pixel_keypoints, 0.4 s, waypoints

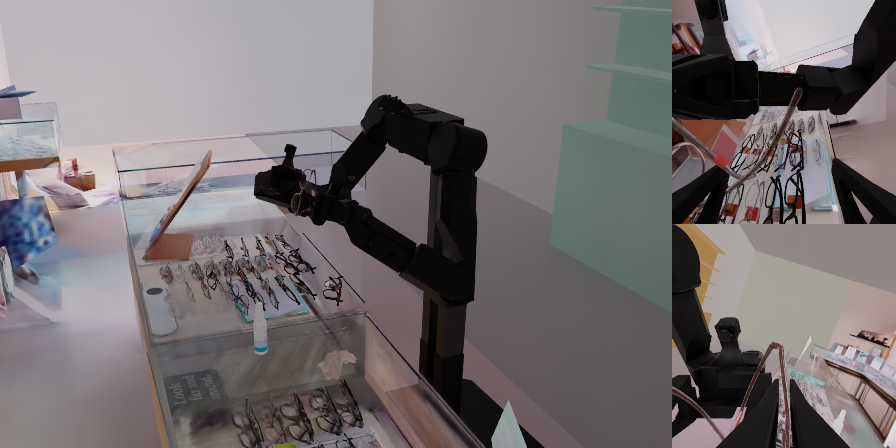R -93 -127 1872, 54 -3 -84, -83 -17 -53, 8. L -32 -54 1904, -50 -21 84, 83 16 53, 80. Base. Camera 1010, 0 -94 -34

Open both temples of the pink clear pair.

R445436500469432499463429501 L516500513510491513479479512
